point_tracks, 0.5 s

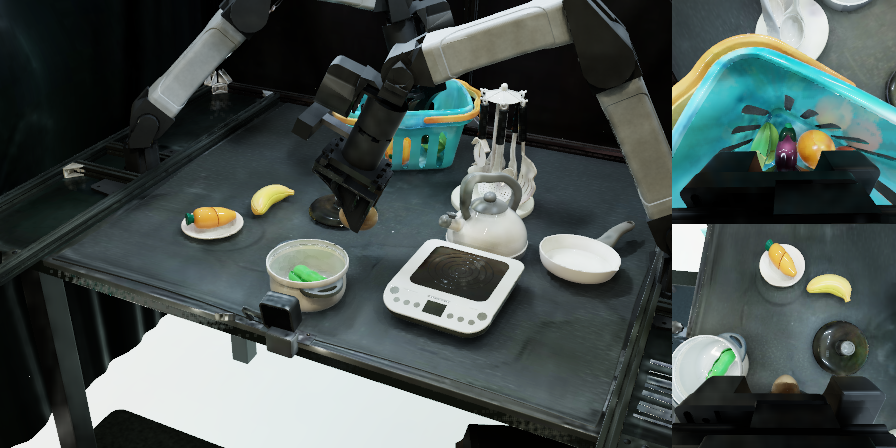R 38 -7 1215, -38 73 57, 35 -46 82, 36. L 139 -185 1535, 27 93 25, -82 36 -44, 21. Camera 656, -1 -87 -49
0: (395.1, 157.2, 1.147)
1: (355.1, 228.0, 1.193)
2: (367.2, 211.1, 1.238)
10: (393.5, 63.7, 1.505)
11: (401.2, 129.3, 1.526)
12: (418.2, 122.6, 1.544)

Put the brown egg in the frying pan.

0: (439.5, 156.2, 1.088)
1: (400.6, 223.1, 1.153)
2: (406.0, 217.0, 1.169)
10: (389.2, 34.3, 1.475)
11: (402.0, 99.9, 1.500)
12: (410.5, 96.6, 1.509)
